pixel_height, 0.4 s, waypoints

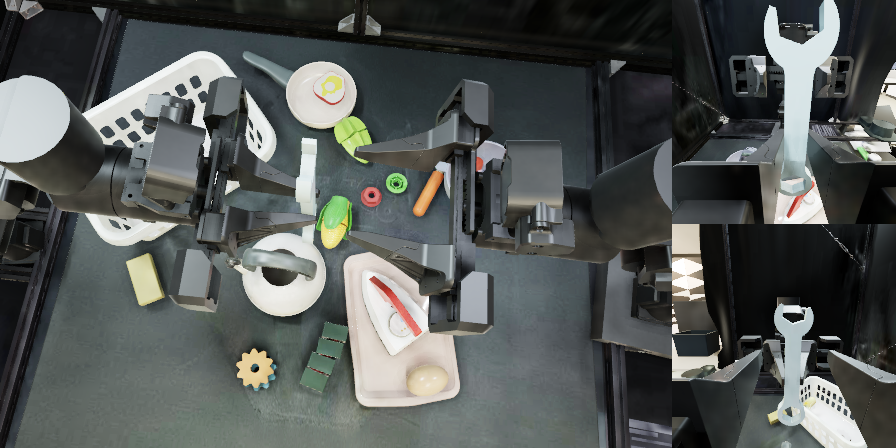R 28 326 113, -99 -13 9, 9 1 100, 61. L -20 369 119, 99 8 -9, -9 -1 -100, 17. Camera 712, 2 96 27, 100 -2 0

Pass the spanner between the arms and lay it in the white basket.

R377193391500500500501 L277148235529484541483
